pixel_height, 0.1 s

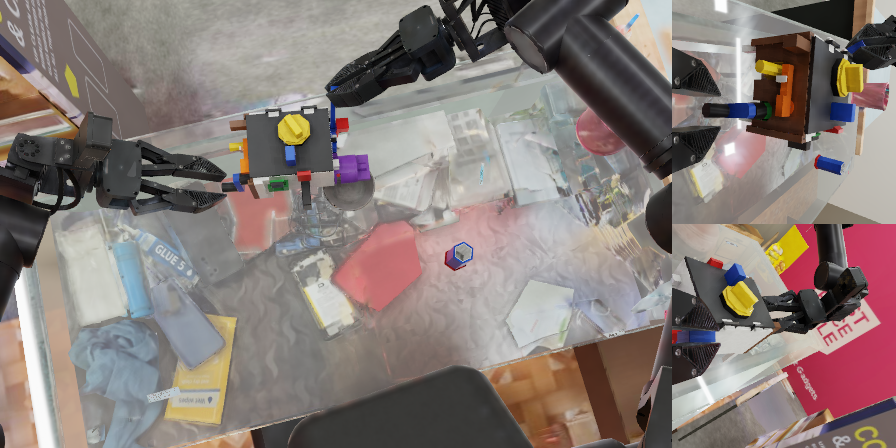R 3 852 356, -84 43 -33, -8 51 86, 10. L -173 932 245, 88 47 0, 6 -11 -99, 27. Camera 961, 0 98 20, 100 0 0

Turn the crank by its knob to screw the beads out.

R339093109500500500490 L220188025500500500501
